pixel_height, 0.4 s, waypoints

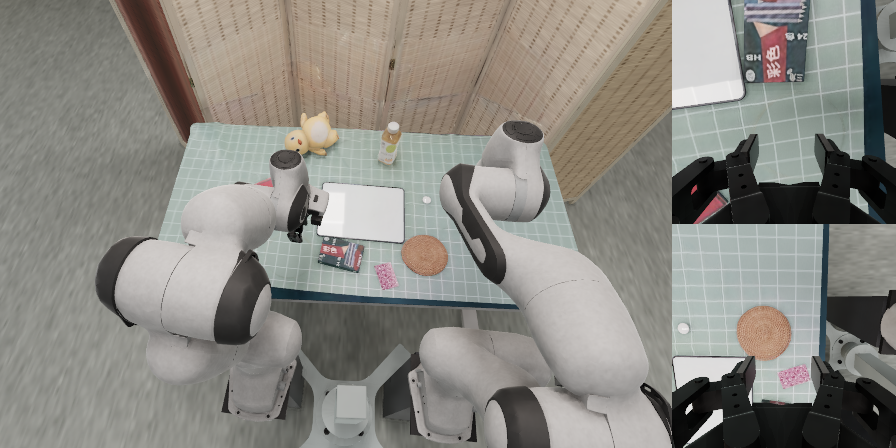R 343 827 471, 2 100 -1, -7 0 -100, 50. L -85 992 536, 4 100 0, -21 0 -98, 50. Camera 1139, 2 87 49, 100 -2 0

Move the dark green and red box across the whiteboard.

L313239072499504498499
